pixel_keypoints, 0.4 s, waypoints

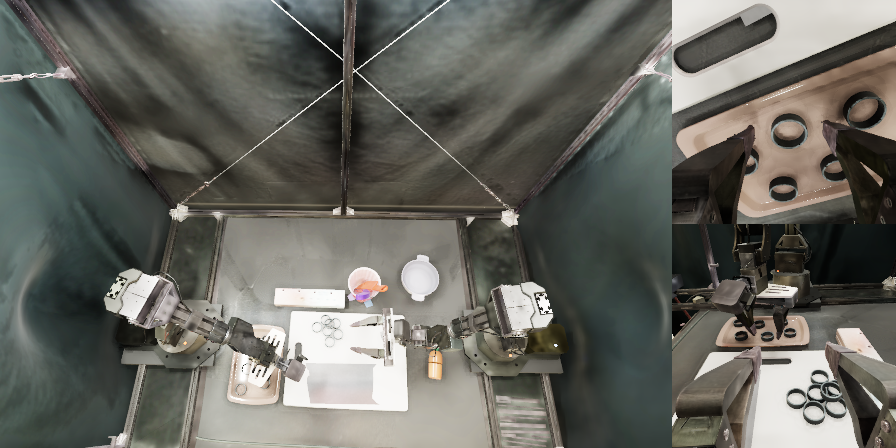R 49 309 1058, -100 -1 1, 1 -89 45, 53. L -194 405 1149, 0 44 90, -37 83 -41, 55. Camera 1234, 0 -45 -89

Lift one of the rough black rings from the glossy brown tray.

R561669500518687502518650498 L428693506430713511437692500
